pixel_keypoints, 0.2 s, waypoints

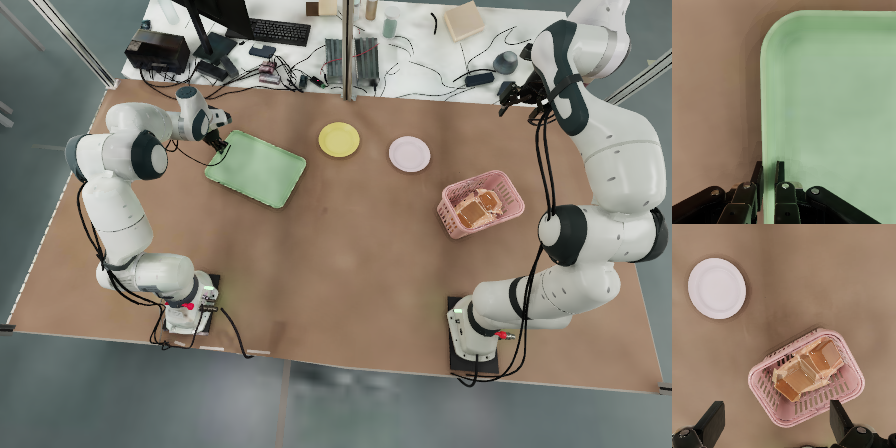R 544 -325 986, -8 44 90, 99 16 0, 88. L -513 -325 1431, 0 36 93, 91 39 -14, 12. Camera 1266, 1 -35 -94

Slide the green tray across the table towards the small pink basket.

L381374483392398485389397483
